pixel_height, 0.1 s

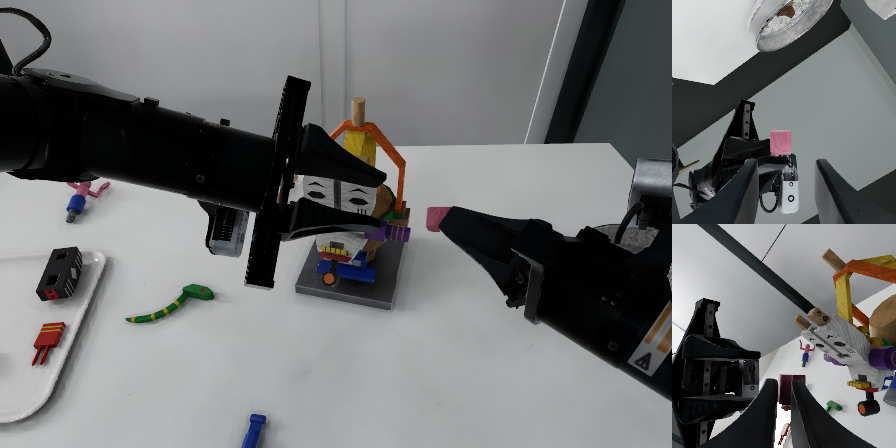R 97 233 270, -68 0 73, 44 80 41, 6. L 20 221 290, 94 33 5, 15 -55 82, 31. Camera 470, -1 65 76, 100 1 0

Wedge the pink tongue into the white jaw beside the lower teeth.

R462221244503498501494 L364200249500500500499
